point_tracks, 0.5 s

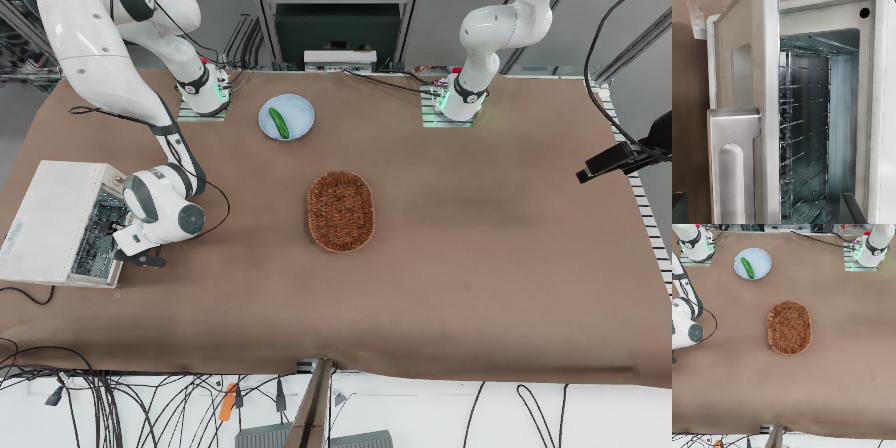R -625 40 793, -85 15 50, -52 -31 -80, 87. Camera 923, 0 -32 -95
0: (143.7, 232.2, 0.733)
1: (143.2, 242.3, 0.836)
2: (101.2, 232.3, 0.750)

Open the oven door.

0: (134.4, 226.5, 0.724)
1: (151.8, 237.6, 0.842)
2: (116.2, 232.8, 0.794)
